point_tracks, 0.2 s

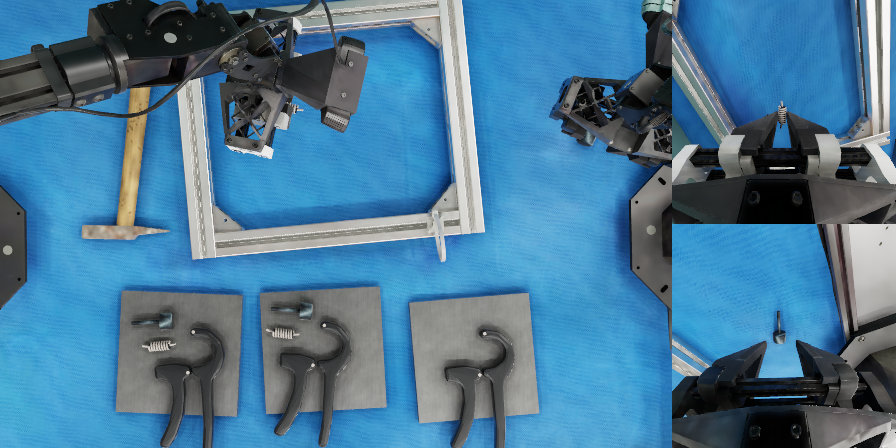R 318 -109 803, 1 4 100, 92 39 -2, 44. L -62 -141 777, 20 10 97, -22 97 -6, 11. Camera 836, 1 -3 -100
0: (642.2, 114.7, 0.683)
1: (572.7, 124.4, 0.804)
2: (621.5, 144.6, 0.803)
10: (250.1, 70.9, 0.660)
11: (280.4, 117.2, 0.776)
12: (286.1, 92.2, 0.778)

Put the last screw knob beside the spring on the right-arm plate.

0: (642.1, 114.7, 0.683)
1: (572.6, 124.4, 0.804)
2: (621.6, 144.6, 0.803)
10: (276.1, 101.6, 0.654)
11: (305.9, 139.4, 0.770)
12: (309.2, 122.8, 0.771)
